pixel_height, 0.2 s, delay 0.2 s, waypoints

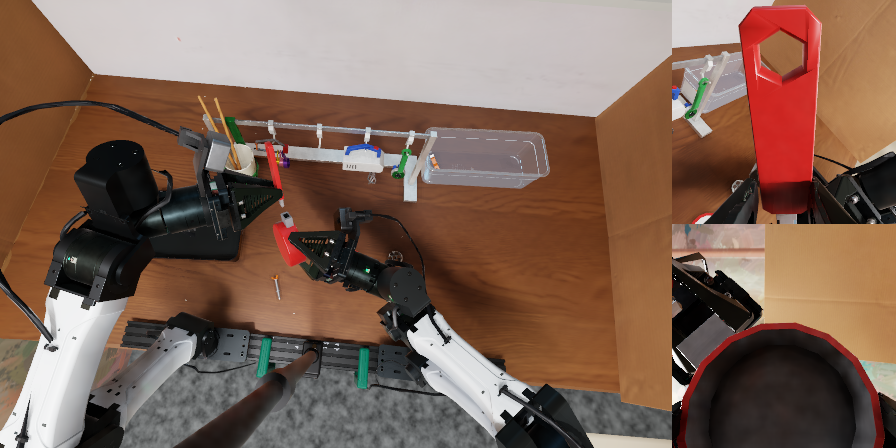R -64 539 161, -91 -25 32, -24 97 8, 76. L -91 452 216, 91 24 34, 42 -54 -73, 22. Camera 871, 1 94 34, 100 -1 0

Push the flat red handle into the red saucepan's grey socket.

R294245331500500499458 L273197410498496503478
